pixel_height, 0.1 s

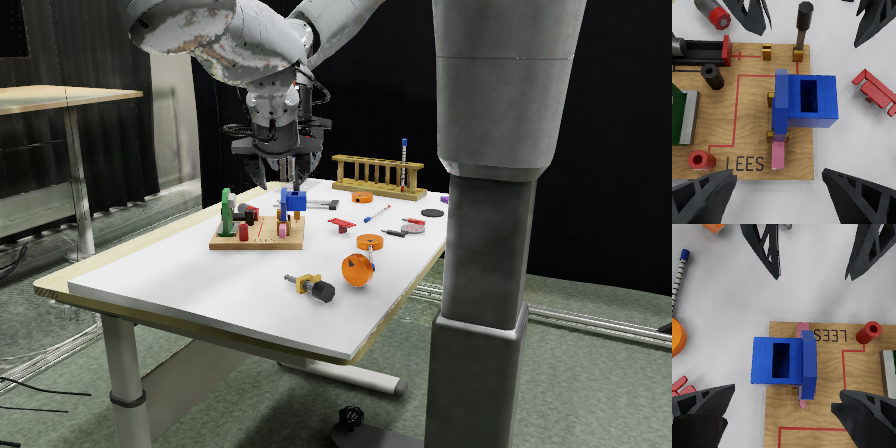R -83 254 1082, 1 87 -49, -100 -1 -3, 61. L -100 264 980, -1 87 49, 100 -1 3, 49. Camera 389, 0 32 95, 100 0 0

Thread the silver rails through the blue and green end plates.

R294166137500501500501 L280184130500500500501
